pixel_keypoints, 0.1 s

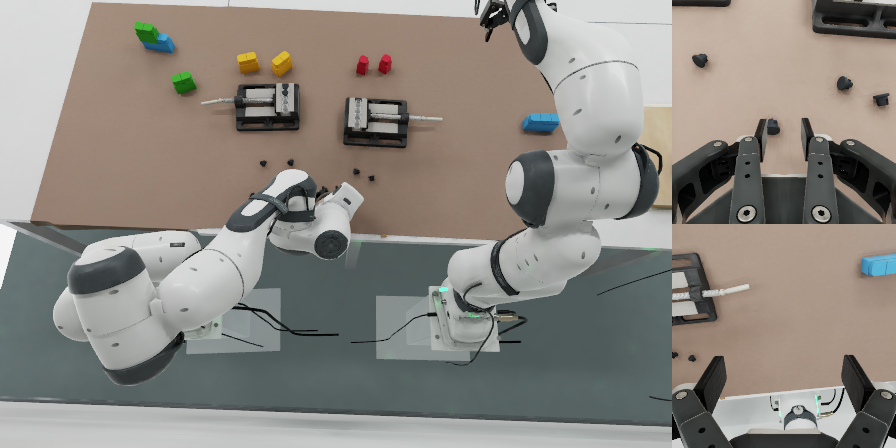R 400 -428 1008, 0 38 92, 99 14 -6, 88. L -17 -93 1206, -2 -40 92, 100 -3 1, 34. Camera 1177, 1 -31 -95

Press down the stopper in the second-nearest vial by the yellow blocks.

L489470512499446510479447509
